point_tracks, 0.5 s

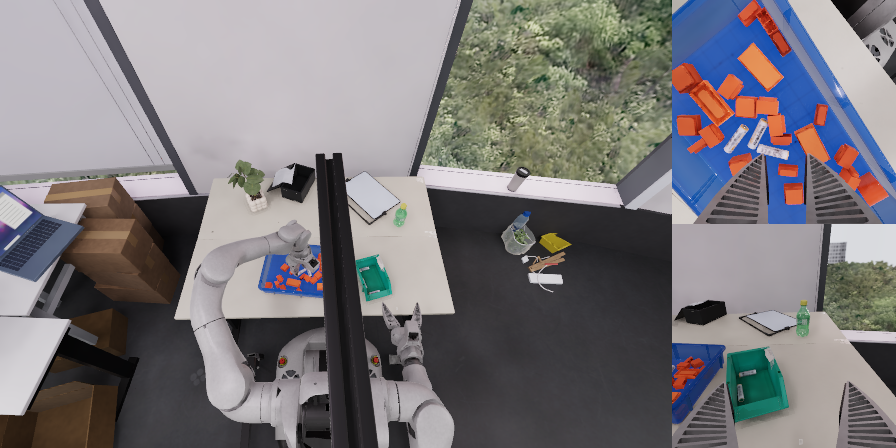R 245 311 1235, 0 -55 83, 100 2 1, 119. L -159 202 1423, -8 50 86, -64 64 -42, 41. Camera 1378, 2 -57 -82
0: (405.6, 331.5, 1.135)
1: (381.9, 305.2, 1.235)
2: (418.3, 305.8, 1.236)
10: (299.3, 258.8, 1.319)
11: (295.1, 274.7, 1.410)
12: (304.7, 265.0, 1.436)

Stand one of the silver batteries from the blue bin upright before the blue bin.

0: (405.6, 331.5, 1.135)
1: (381.9, 305.2, 1.235)
2: (418.2, 305.8, 1.236)
10: (309.1, 256.6, 1.325)
11: (302.4, 268.5, 1.425)
12: (315.0, 262.4, 1.442)
